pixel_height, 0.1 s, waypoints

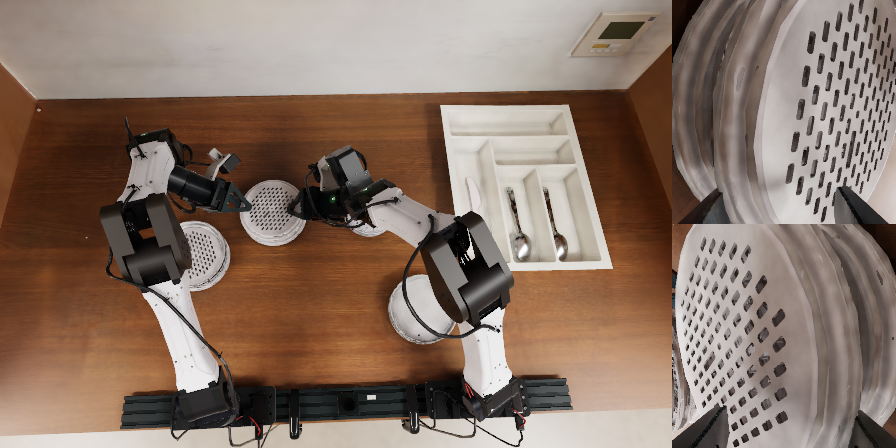R -65 867 363, -73 67 9, 68 72 16, 47. L -196 872 374, 74 66 -10, 61 -73 -32, 42. Camera 931, 2 93 36, 100 -2 0

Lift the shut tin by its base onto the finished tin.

R294216059499493507499 L252214037493499491499
